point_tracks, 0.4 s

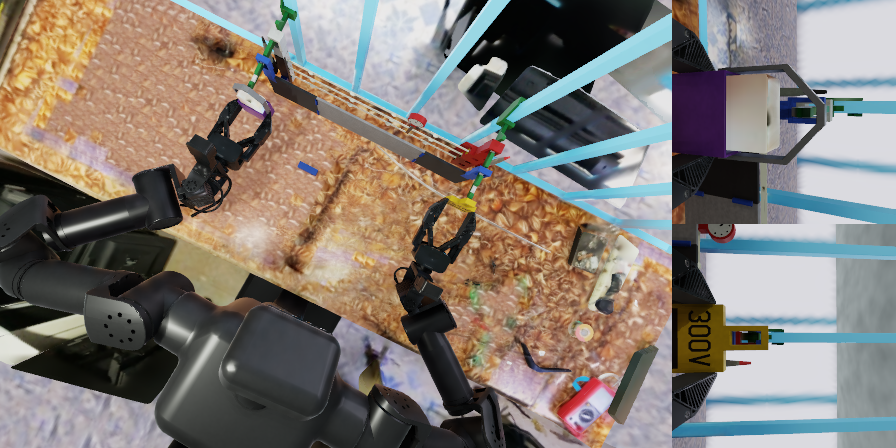R 286 -41 763, 44 -88 -19, 90 44 1, 62. L -194 -283 800, 47 -85 24, 87 49 1, 68. Camera 996, 0 2 -100
0: (433.3, 250.8, 0.786)
1: (443.1, 198.6, 0.762)
2: (474.4, 214.2, 0.763)
10: (229.8, 146.9, 0.771)
11: (272.6, 117.1, 0.800)
12: (241.2, 99.3, 0.799)

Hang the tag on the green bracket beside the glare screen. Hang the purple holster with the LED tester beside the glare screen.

0: (435.8, 245.9, 0.785)
1: (453.8, 197.5, 0.762)
2: (469.0, 205.1, 0.762)
10: (232.2, 141.2, 0.770)
11: (267.6, 107.5, 0.800)
12: (250.9, 98.0, 0.799)
